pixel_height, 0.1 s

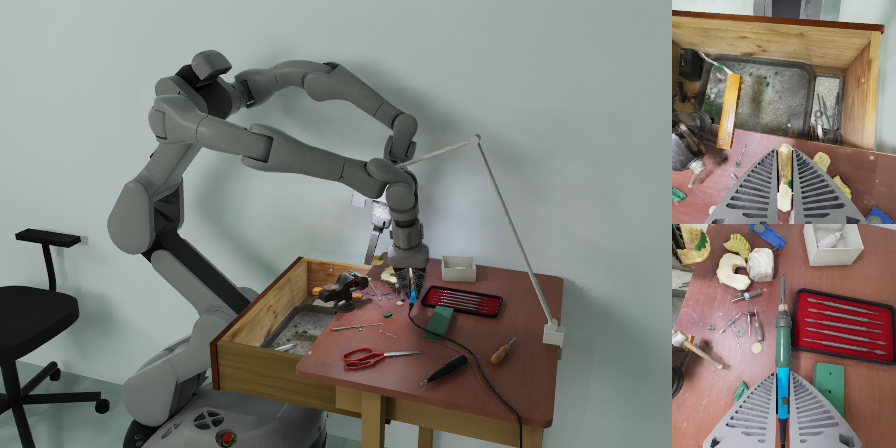R 205 761 1547, 15 95 27, 97 -9 -23, 14. L 97 748 1753, -23 97 -3, 18 8 98, 17. Camera 822, 0 34 94, 100 0 0

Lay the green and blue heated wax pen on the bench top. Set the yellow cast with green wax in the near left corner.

R413294061500500500494 L369259074500500500495
